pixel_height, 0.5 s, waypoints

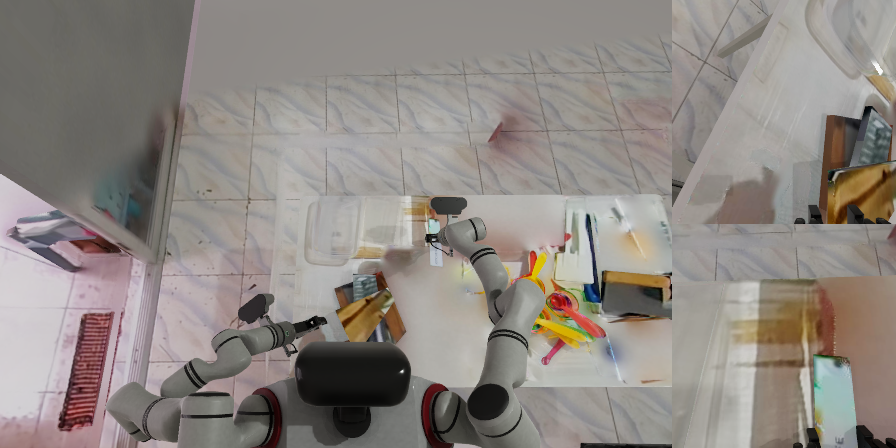R 307 1239 432, -1 96 28, 100 0 2, 35. L -56 1166 159, 53 81 26, 72 -59 36, 26. Camera 1254, -1 93 36, 100 1 0

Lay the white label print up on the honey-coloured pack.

R439237040500500499491 L319324088500500500499
